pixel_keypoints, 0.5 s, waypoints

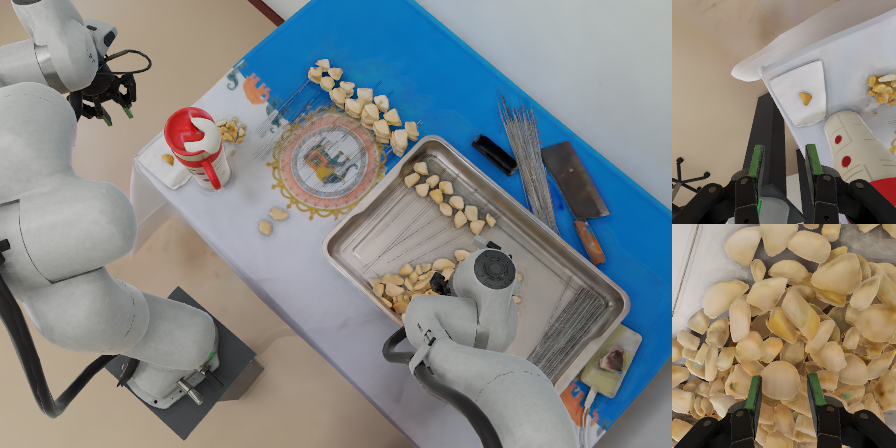R 255 167 1305, -1 27 96, 85 51 -13, 44. L -460 -230 1271, 7 41 91, 92 -38 10, 41. Camera 1363, 0 -26 -97

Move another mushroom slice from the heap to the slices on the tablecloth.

R627599511602599511629624509 L259285500299330501269347500
